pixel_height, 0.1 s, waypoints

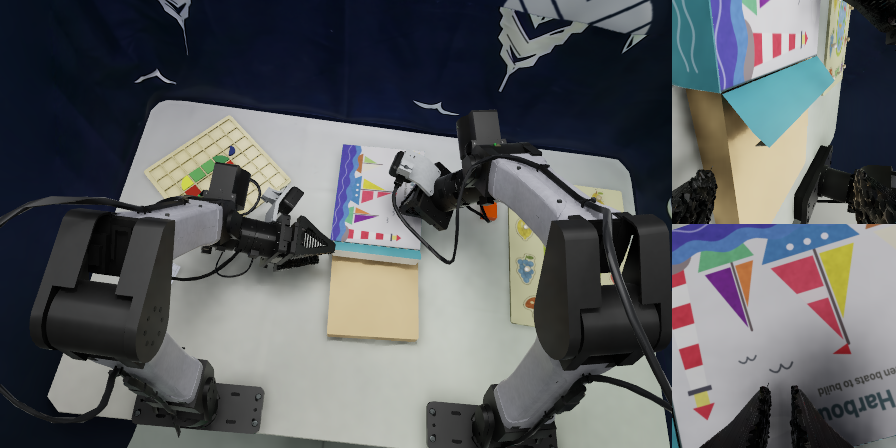R 138 727 360, -53 84 15, 40 8 91, 13. L -18 718 269, 90 42 -6, 42 -91 -5, 70. Camera 793, 1 91 41, 100 -1 0

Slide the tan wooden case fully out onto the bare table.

R431213095490509510515 L319258079505505503501
